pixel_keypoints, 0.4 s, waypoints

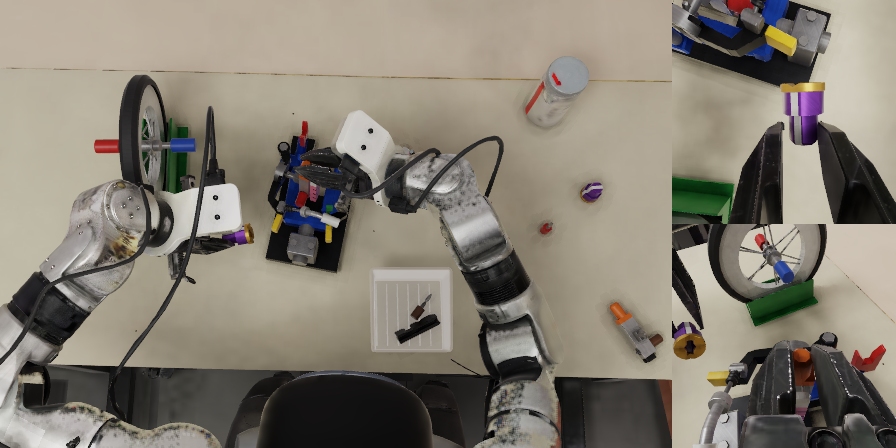R -32 -65 842, -88 -17 45, 35 -87 35, 12. L -125 14 847, 51 12 85, 12 97 -21, 15. Camera 938, 0 -25 -97

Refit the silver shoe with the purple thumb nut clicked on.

R569437500469425503475402498 L315419474388454484391428476
